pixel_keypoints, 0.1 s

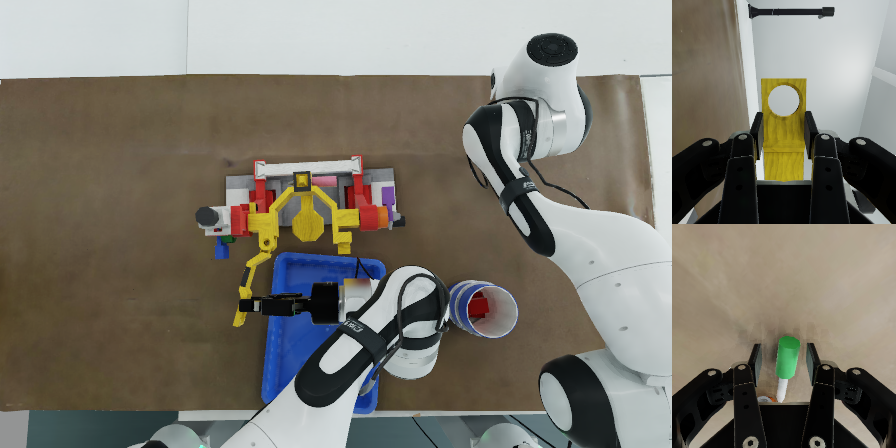R 360 -181 862, 12 22 97, 68 -73 9, 46. L -156 143 651, -100 1 0, -1 -12 -99, 36. Camera 858, 0 -12 -99

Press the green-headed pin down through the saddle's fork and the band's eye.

R667351502641403502662372502 L480618500412619528415618474
